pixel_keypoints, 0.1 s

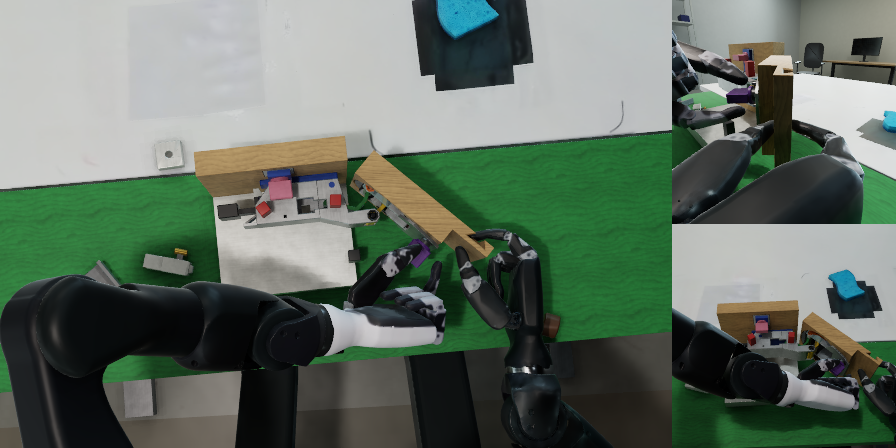R 155 22 1131, -79 -61 4, 61 -79 9, 13, tips 6 99 171, 8 133 184, -6 94 121, -25 98 124, -43 98 120. L 102 40 1105, 44 -85 30, 65 53 54, 32, tips 5 115 163, 5 170 168, 14 113 108, 34 116 106, 51 119 104. Camera 1218, 0 -13 -99

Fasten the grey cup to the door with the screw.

R710620500624538501635518499t500499500i500499500l500500500 L540681500600565502564525507t500501500i500500500
